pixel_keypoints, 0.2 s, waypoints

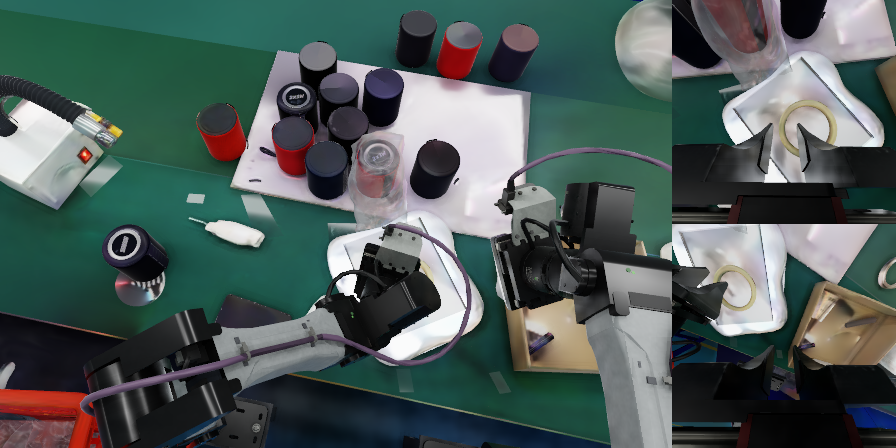R 260 91 649, -12 0 99, 96 -26 11, 29. L 91 83 774, 26 -50 83, 95 28 -13, 37. Camera 797, 0 -39 -92

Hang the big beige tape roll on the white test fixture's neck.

R724611500659596500688585499 L535636504565579505532563506
